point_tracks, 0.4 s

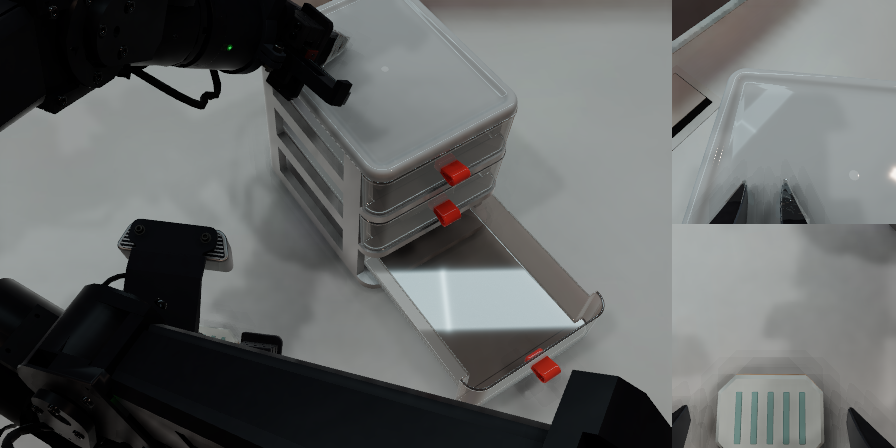R -108 99 623, 11 -2 99, 99 12 -10, 83. L -7 -141 615, 61 -13 78, 66 63 -41, 13. Camera 601, 0 -55 -83
0: (140.8, 388.1, 0.504)
1: (130.6, 343.9, 0.629)
2: (260.3, 362.4, 0.618)
10: (210.0, 26.6, 0.521)
11: (340.5, 48.6, 0.608)
12: (312.2, 25.4, 0.621)

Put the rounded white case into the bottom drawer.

0: (144.4, 389.8, 0.512)
1: (177.2, 352.7, 0.633)
2: (218.3, 358.5, 0.630)
10: (210.4, 41.2, 0.528)
11: (337.1, 68.1, 0.617)
12: (309.2, 45.3, 0.631)
